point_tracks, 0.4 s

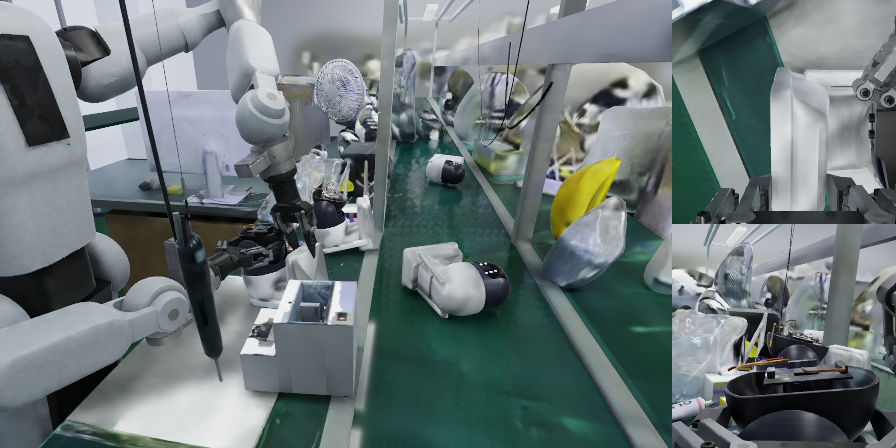R -161 33 856, 46 -34 82, 89 10 -45, 94. L -66 62 813, 24 88 41, -84 -2 54, 38. Camera 517, 0 -92 -39
0: (228.0, 261.2, 0.758)
1: (245.0, 235.8, 0.882)
2: (285.7, 241.6, 0.830)
10: (289.0, 202.2, 0.764)
11: (294.8, 252.0, 0.828)
12: (316.3, 253.7, 0.797)

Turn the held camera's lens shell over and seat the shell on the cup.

0: (213.3, 241.8, 0.757)
1: (240.3, 223.9, 0.875)
2: (263.8, 219.7, 0.837)
10: (288.9, 202.1, 0.763)
11: (301.5, 252.5, 0.818)
12: (309.0, 253.1, 0.807)
